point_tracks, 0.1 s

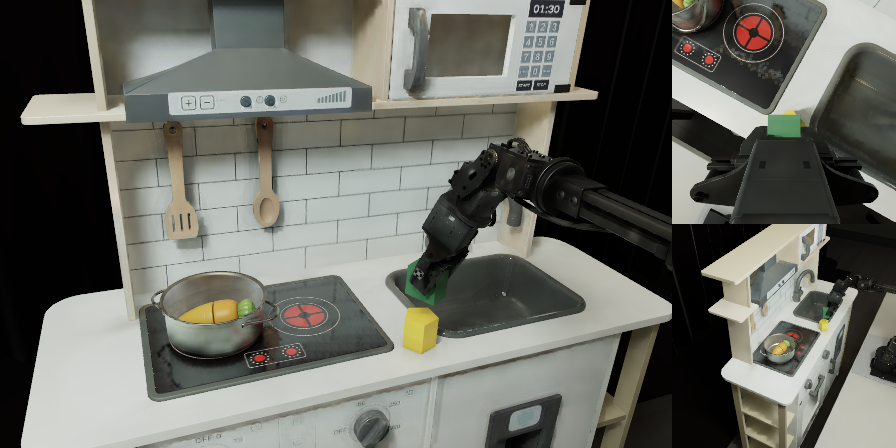R 106 57 621, -34 72 61, 65 -29 70, 26. Camera 451, 3 -92 -39
0: (486.3, 194.3, 0.548)
1: (420.8, 283.4, 0.605)
2: (442.8, 268.6, 0.638)

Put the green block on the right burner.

0: (488.1, 193.8, 0.544)
1: (429.6, 278.5, 0.612)
2: (439.5, 272.1, 0.626)
